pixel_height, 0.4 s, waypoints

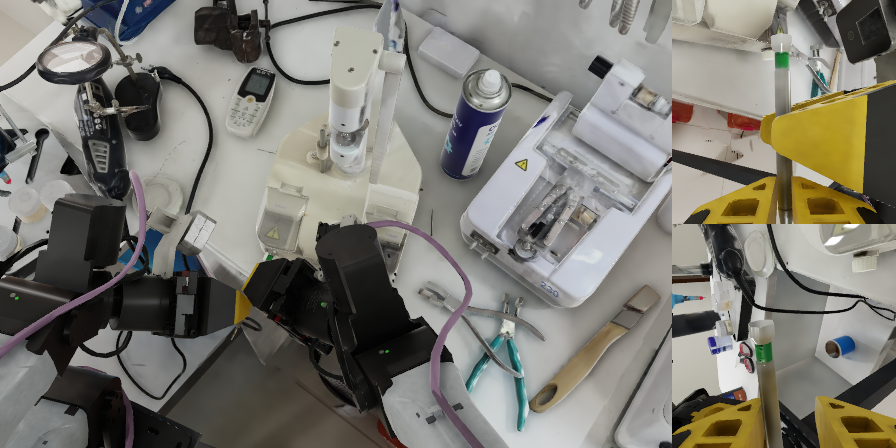R -81 708 210, -70 59 40, 54 81 -25, 25. L -107 699 188, 85 53 9, 53 -82 -23, 7. Camera 831, 0 92 38, 100 0 0

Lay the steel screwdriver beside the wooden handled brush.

R262282131503502501499 L239307133499500500493
